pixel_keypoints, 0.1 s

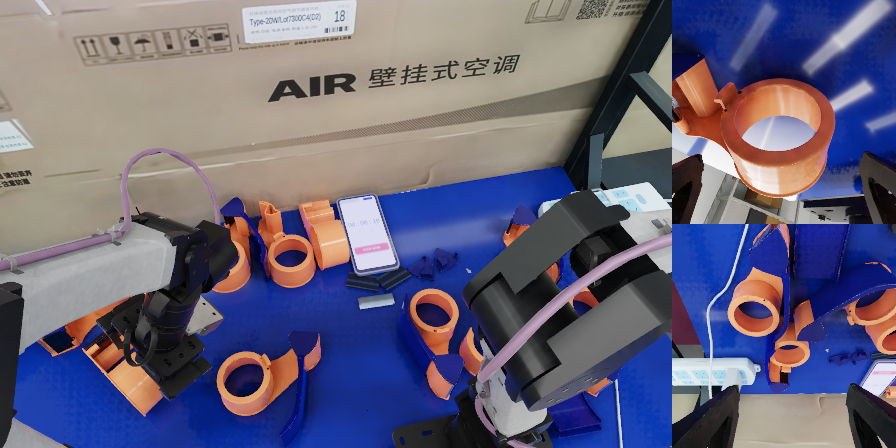R 360 89 592, -9 34 94, -97 18 -16, 62. L -256 193 671, -41 66 63, 74 65 -19, 89. Camera 733, 0 -60 -80

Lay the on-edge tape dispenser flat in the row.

R870573500829600501767622499 L325653539339759540286675539
